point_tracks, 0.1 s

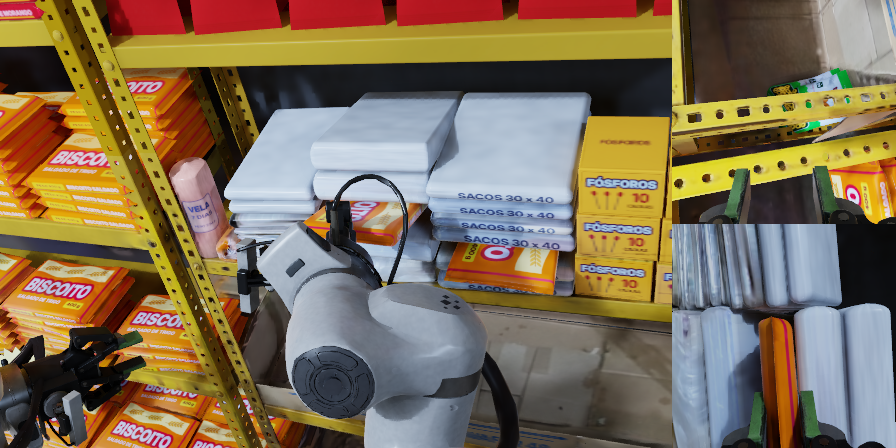R 9 9 948, 3 -35 93, -5 -93 -35, 23. L -313 198 1192, 81 -26 52, 1 90 43, 42. Camera 1042, -20 -76 -62
0: (340.4, 271.3, 0.835)
1: (343.7, 247.6, 0.955)
2: (342.0, 215.0, 0.940)
10: (58.4, 379.1, 1.129)
11: (137.8, 367.0, 1.205)
12: (132.8, 334.1, 1.178)

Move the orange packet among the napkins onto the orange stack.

0: (337.0, 281.0, 0.829)
1: (339.9, 244.3, 0.944)
2: (339.0, 229.1, 0.936)
10: (62.0, 370.8, 1.115)
11: (145.0, 361.5, 1.181)
12: (139.6, 328.5, 1.154)
